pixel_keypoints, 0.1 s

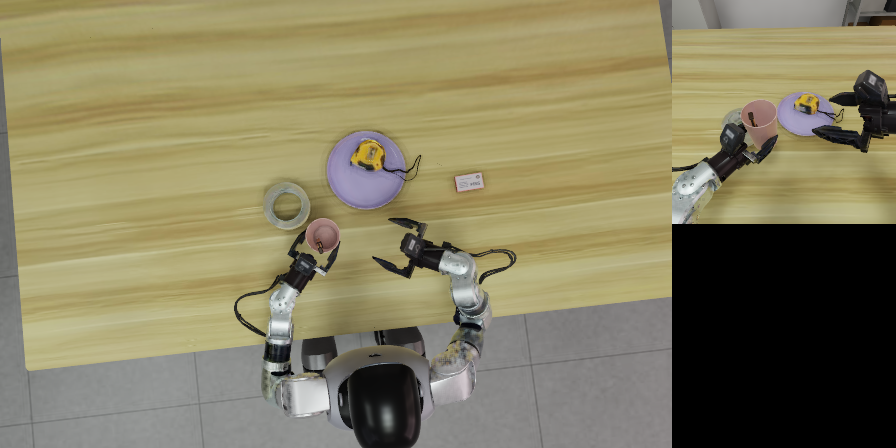R 104 34 1183, -84 -30 45, -39 91 -11, 83. L -27 29 1270, 53 -83 17, -85 -53 5, 66. Camera 1412, 0 -7 -100

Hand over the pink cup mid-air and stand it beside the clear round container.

R606554496564491497544561496 L450596498464518497482530499
